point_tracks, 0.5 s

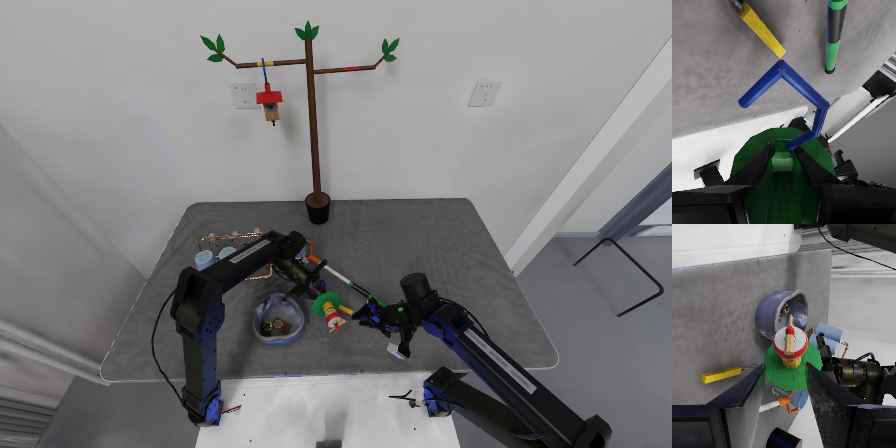R 62 250 691, -82 28 50, -55 -63 -55, 33. L -37 222 794, 67 70 23, 73 -67 -9, 16. Camera 880, 1 -68 -73
0: (402.9, 314.3, 0.631)
1: (364.5, 323.4, 0.706)
2: (354.4, 314.7, 0.676)
10: (295.4, 271.2, 0.766)
11: (327.9, 293.6, 0.792)
12: (319.2, 301.4, 0.795)

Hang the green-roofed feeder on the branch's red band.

0: (404.4, 310.3, 0.680)
1: (366.0, 320.5, 0.746)
2: (358.7, 303.6, 0.728)
10: (291.2, 255.7, 0.733)
11: (320.6, 278.4, 0.786)
12: (315.3, 282.0, 0.790)
